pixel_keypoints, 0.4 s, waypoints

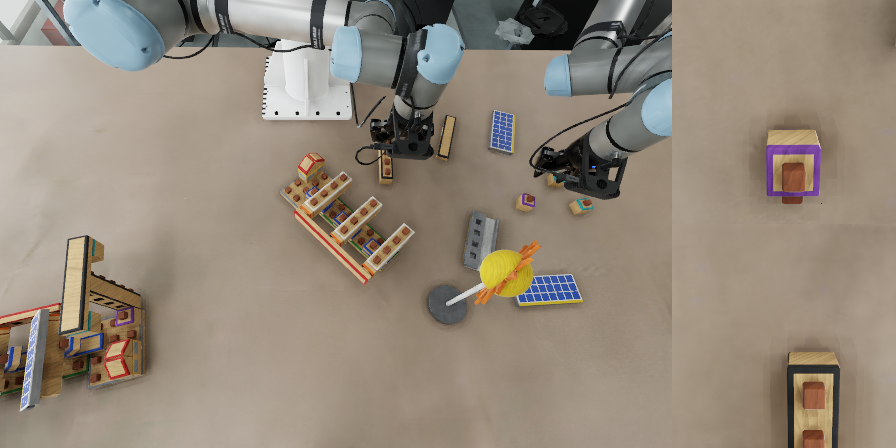R 139 -192 756, -5 19 98, -100 -6 -3, 50. L 509 -116 742, 3 20 98, -95 -29 8, 50. Camera 697, 5 -43 -90

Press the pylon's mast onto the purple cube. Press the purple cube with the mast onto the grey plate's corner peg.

R563394562564424552540421553 L730440553683457544709468546
